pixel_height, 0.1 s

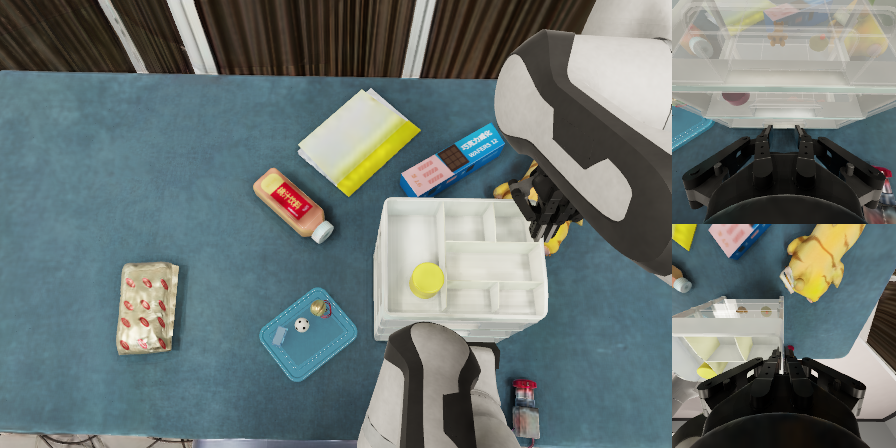R 268 611 236, -1 94 -35, 100 0 -2, 5. L 160 818 107, 2 83 56, 100 -1 -2, 36. Camera 852, -1 93 37, 100 1 0

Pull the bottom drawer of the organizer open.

R544228241500500500495 L440342029501501501501
